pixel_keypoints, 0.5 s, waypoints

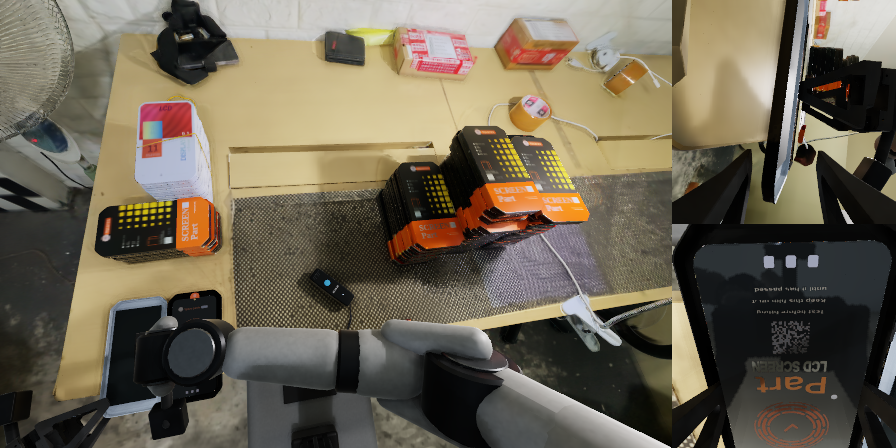R -258 221 496, -14 34 93, -98 9 -18, 78. L -377 299 452, 70 -53 49, 25 -46 -85, 41. Camera 583, 14 -35 -93

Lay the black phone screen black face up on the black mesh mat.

R316696390379678415320692414 L181867500263773495282767504
